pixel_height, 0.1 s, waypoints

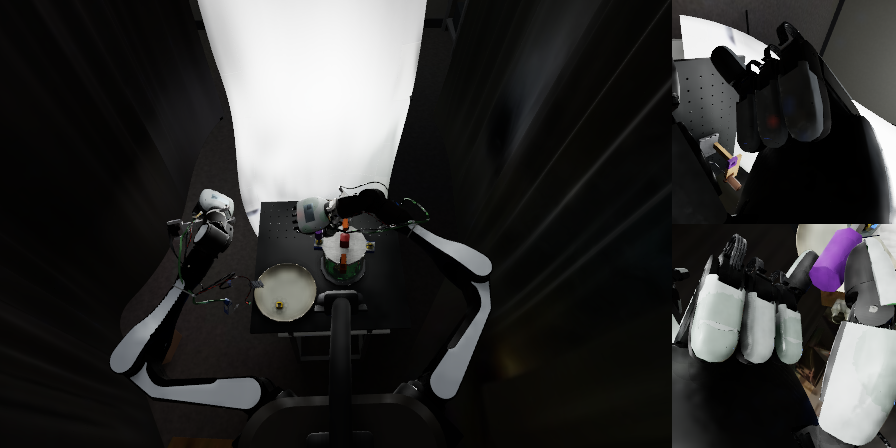R -40 953 586, -3 97 -24, 100 0 -10, 21, tips 39 95 68, 43 51 75, 23 76 1, 39 72 -12, 53 71 -25. L -353 940 587, 0 100 0, -4 0 100, 27, tips 33 -100 76, 36 -50 82, 15 -76 10, 30 -76 -4, 44 -76 -15. Camera 1157, 1 84 54, 100 -1 0

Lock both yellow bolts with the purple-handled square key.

R319234196500500500479t500500500i500500500m500500500r500500500 L213229218500502501506t500500500i500499500m500500500r500500500
